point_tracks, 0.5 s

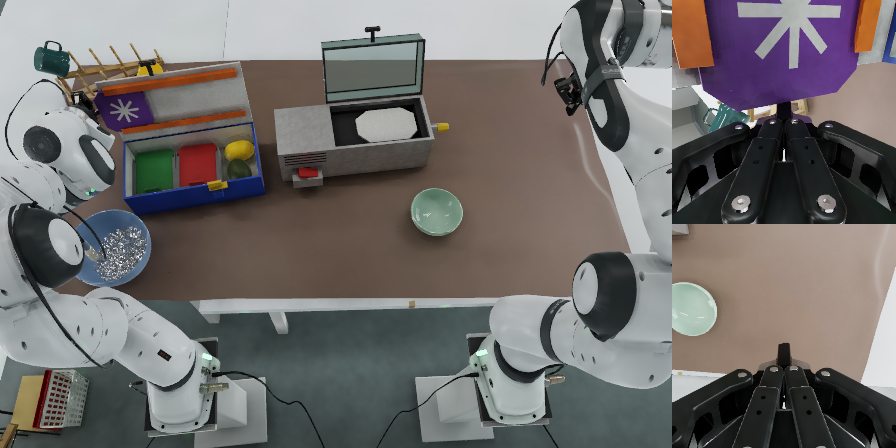R 488 -239 998, 1 44 90, 99 -10 4, 0. L -608 -280 1212, -17 -39 91, 13 90 41, 0. Camera 1163, 0 -44 -90
0: (599.0, 66.1, 0.891)
1: (566.6, 109.2, 0.998)
2: (576.0, 108.3, 0.999)
10: (79.6, 122.3, 1.103)
11: (95.8, 117.0, 1.216)
12: (93.1, 108.9, 1.208)

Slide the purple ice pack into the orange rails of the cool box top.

0: (599.0, 66.1, 0.891)
1: (566.5, 109.3, 0.998)
2: (575.9, 108.4, 0.999)
10: (91.6, 123.7, 1.106)
11: (106.6, 118.6, 1.219)
12: (104.0, 110.5, 1.211)
